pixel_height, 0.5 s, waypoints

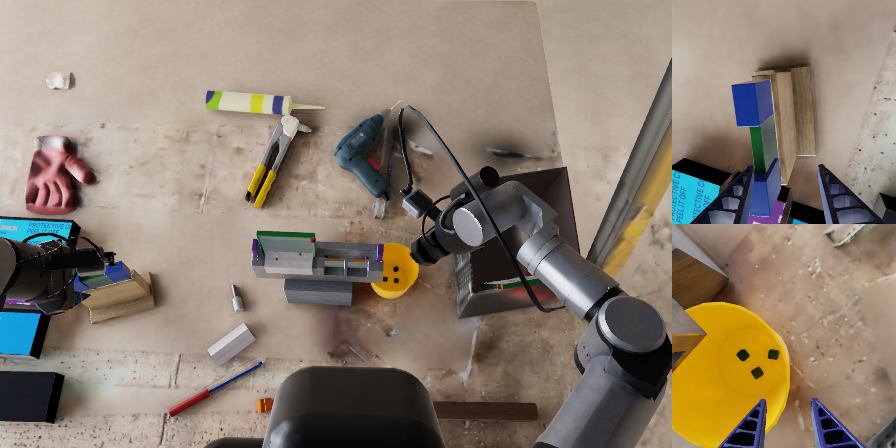R 154 1064 423, -36 91 18, 72 15 68, 30. L -472 962 322, 18 96 22, 20 18 -96, 43. Camera 1173, -1 91 41, 100 1 0

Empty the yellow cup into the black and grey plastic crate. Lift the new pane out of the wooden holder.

R418251108500500500500 L079269196480491496501
